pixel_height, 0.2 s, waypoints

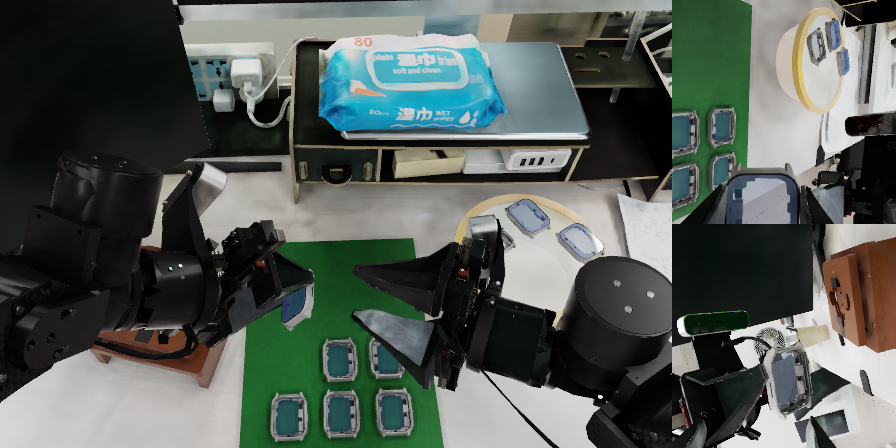R 25 418 234, -92 11 38, 2 97 -23, 48. L -41 436 251, 72 60 35, 63 -78 5, 36. Camera 604, 0 80 60, 100 0 0

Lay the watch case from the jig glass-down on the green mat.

R366297186501500500501 L314287181493491460489
